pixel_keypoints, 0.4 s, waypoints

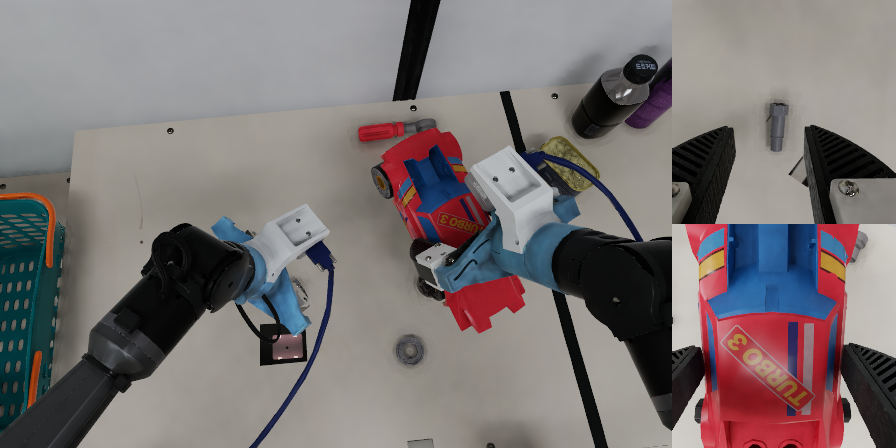R 149 4 564, -30 -15 94, 86 -47 20, 95. L -73 74 642, 19 15 97, 62 75 -23, 46. Camera 723, -1 -33 -94

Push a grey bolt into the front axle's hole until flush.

R726502467636479494694458465 L425565555457616540435564543
